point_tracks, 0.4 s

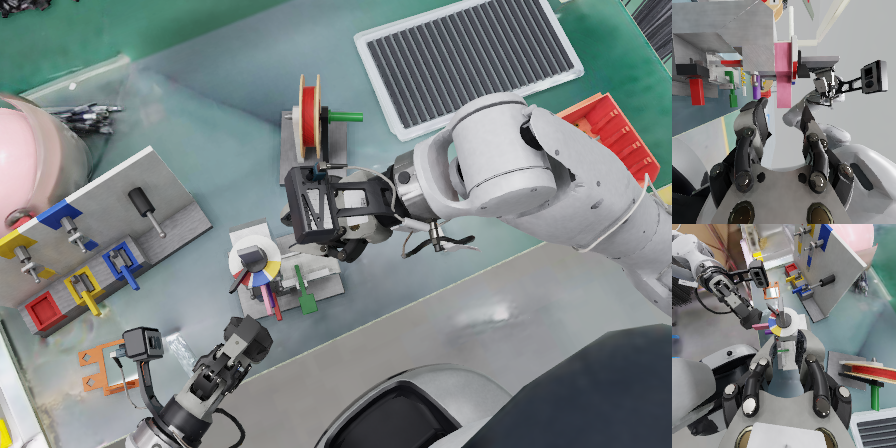R -47 13 648, -82 32 47, -20 -94 29, 26. L -102 127 689, 58 -79 20, 0 -25 -97, 41. Camera 891, 0 -25 -97
0: (386.3, 199.8, 0.592)
1: (298.7, 254.4, 0.641)
2: (291.6, 216.5, 0.654)
10: (189.5, 413.2, 0.665)
11: (248.0, 326.5, 0.659)
12: (255.3, 330.0, 0.719)

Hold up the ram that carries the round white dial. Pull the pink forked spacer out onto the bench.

0: (360.4, 199.5, 0.573)
1: (279.1, 261.3, 0.627)
2: (268.3, 222.4, 0.638)
10: (189.5, 413.2, 0.665)
11: (247.9, 326.5, 0.659)
12: (255.3, 330.0, 0.719)
